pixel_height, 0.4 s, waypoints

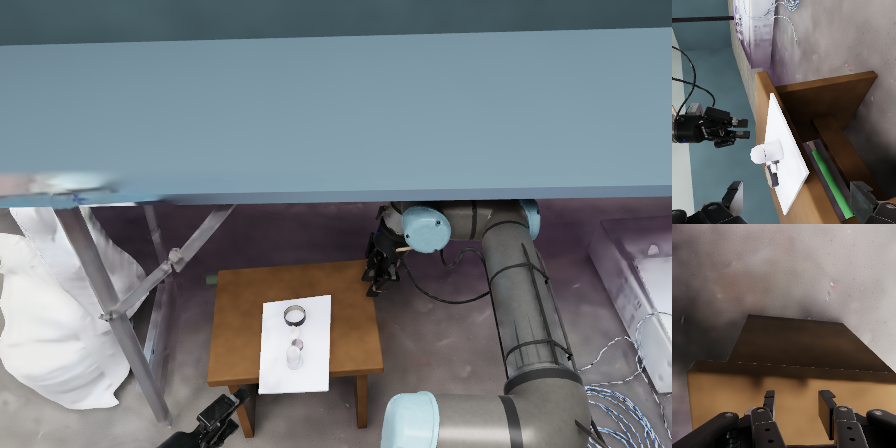R 41 907 745, -34 94 -10, 19 -4 -98, 40. L -199 902 470, 55 31 78, -34 93 -13, 88. Camera 1233, -2 70 72, 100 3 0

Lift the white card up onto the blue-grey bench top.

R385279336501501510499 L254406318506499486500
